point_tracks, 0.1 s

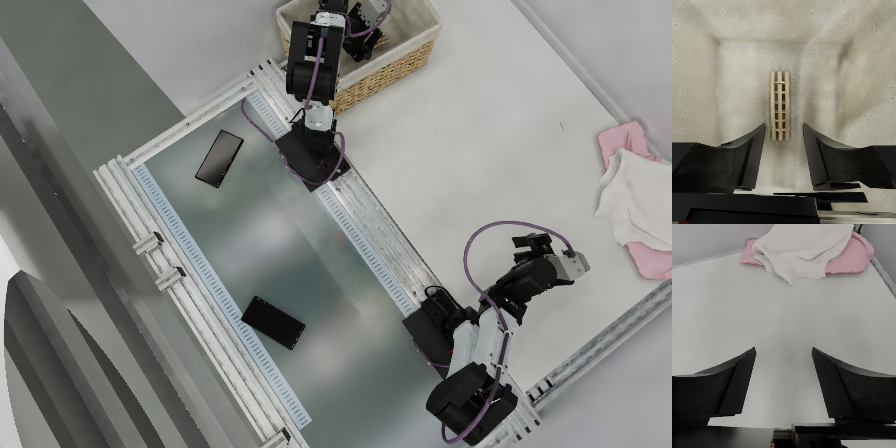R 514 70 960, 80 -43 42, 48 88 -2, 80. L 76 -507 1095, 61 -23 76, 53 83 -17, 55. Camera 1043, 0 -16 -99
0: (513.0, 275.6, 0.910)
1: (532.3, 234.4, 0.961)
2: (552.1, 269.7, 0.959)
10: (337.2, 40.5, 1.004)
11: (370.0, 56.1, 1.089)
12: (355.7, 36.3, 1.102)

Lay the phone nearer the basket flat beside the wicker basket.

0: (506.5, 266.8, 0.903)
1: (515.0, 223.9, 0.969)
2: (539.6, 255.5, 0.967)
10: (334.2, 28.6, 0.957)
11: (371.4, 47.1, 1.040)
12: (350.3, 20.0, 1.056)
